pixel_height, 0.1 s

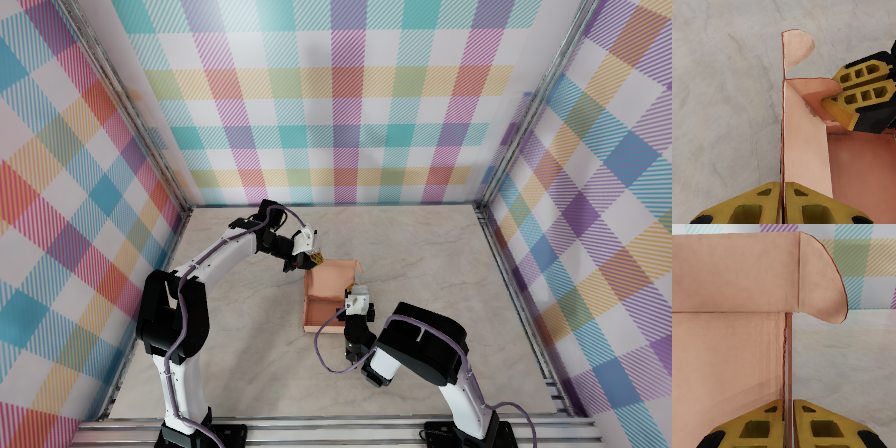R 45 763 403, 0 4 100, 100 -1 0, 1. L -54 695 450, 82 58 0, -5 8 -100, 1. Camera 860, -1 77 64, 100 1 0

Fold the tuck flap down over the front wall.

R354288097499500500535 L319261166500500500499
